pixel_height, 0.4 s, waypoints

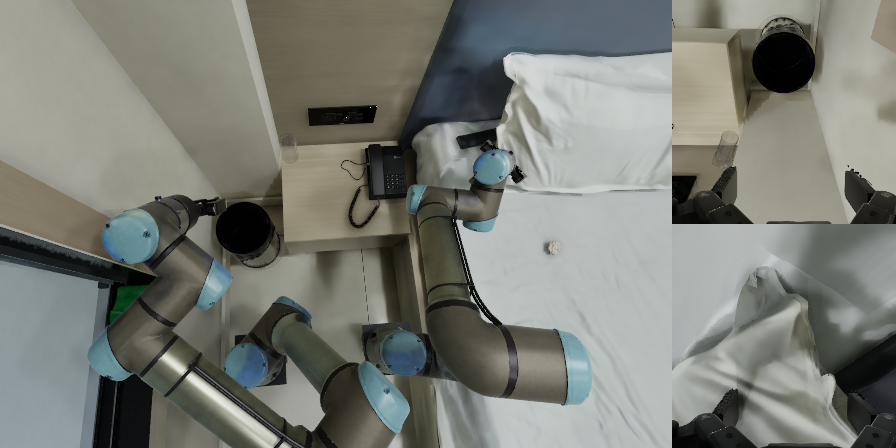R 544 920 490, 54 71 45, -64 0 77, 88. L -296 766 284, -5 86 50, -100 -1 -9, 87. Camera 1568, 3 96 29, 100 -3 0

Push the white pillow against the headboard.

R515159648500500500500
